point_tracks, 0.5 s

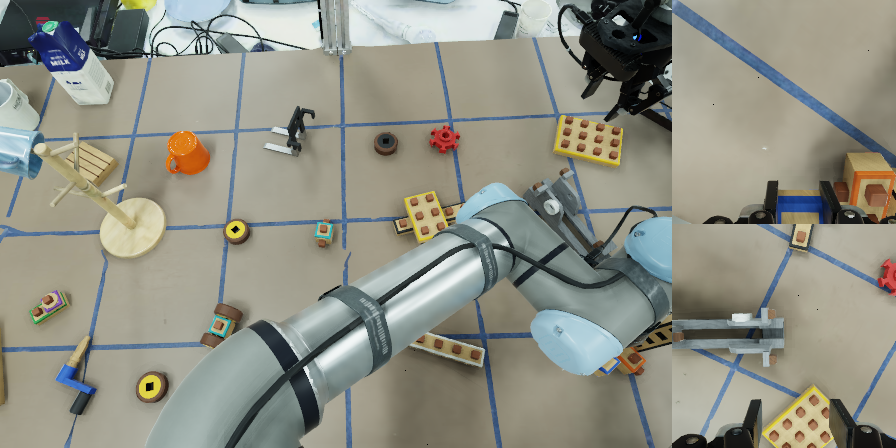R 413 -188 674, 5 42 91, -46 -80 39, 49. L 412 209 694, 20 60 78, 80 -56 23, 31. Camera 802, -5 -42 -91
0: (647.0, 41.4, 0.565)
1: (616.5, 118.7, 0.660)
2: (585.4, 88.2, 0.688)
10: (615.5, 323.1, 0.600)
11: (603.0, 344.5, 0.699)
12: (581.8, 364.5, 0.688)

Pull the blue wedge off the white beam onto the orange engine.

0: (646.9, 41.4, 0.565)
1: (616.5, 118.6, 0.661)
2: (585.4, 88.3, 0.688)
10: (618.9, 323.6, 0.601)
11: (599.4, 351.1, 0.697)
12: (591.1, 358.9, 0.692)
